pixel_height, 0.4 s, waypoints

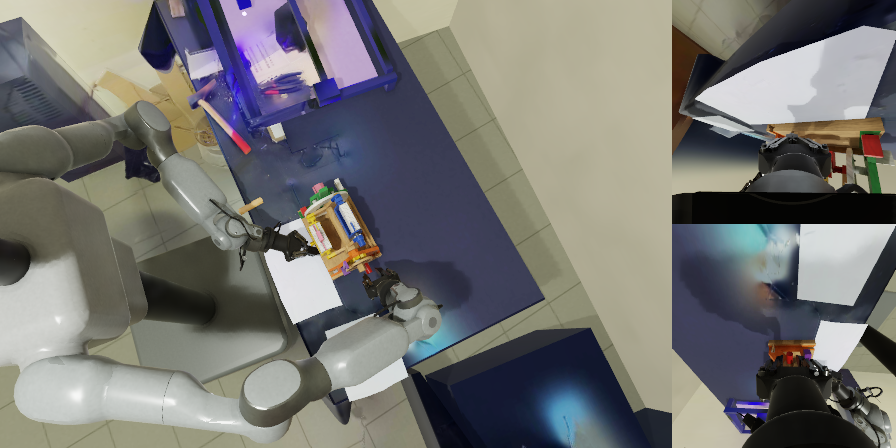R 99 1222 177, -23 87 44, -89 0 -46, 33. L -36 1315 246, 85 50 -15, 8 15 98, 0. Camera 1344, 0 97 25, 100 0 0

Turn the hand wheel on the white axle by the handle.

R370272114499500501467 L322255023500501501500
